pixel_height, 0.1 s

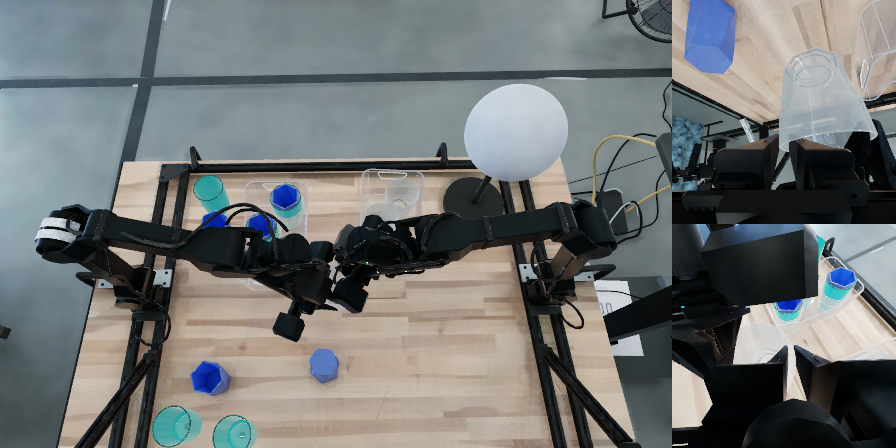R 6 806 294, -61 78 17, 38 9 92, 6. L -11 807 217, 71 67 -22, 37 -9 92, 9. Camera 1018, -1 90 43, 100 1 0

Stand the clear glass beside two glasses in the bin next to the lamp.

R342267212500500500494 L333304212500500500517
